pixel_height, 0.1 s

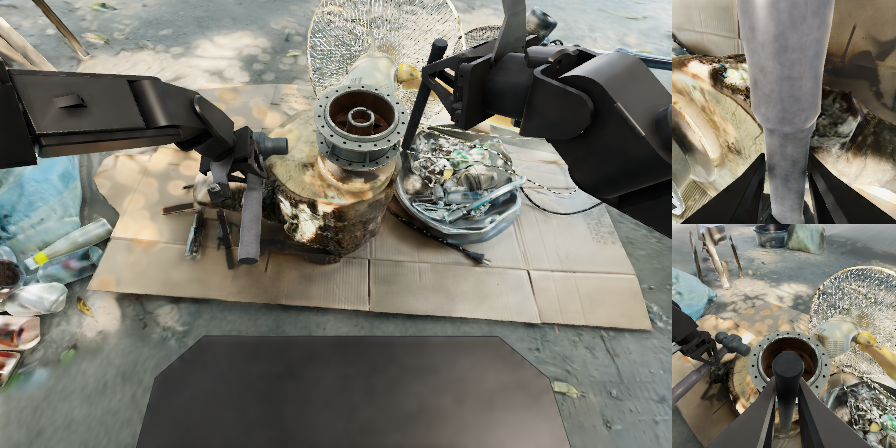R 122 228 347, -54 35 77, 82 3 57, 16. L -161 468 377, 39 92 8, -92 39 -7, 32. Base. Camera 760, 0 87 50, 100 0 0

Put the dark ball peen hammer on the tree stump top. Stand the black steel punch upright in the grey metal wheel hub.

R435071532500500500484 L256167305504501499468
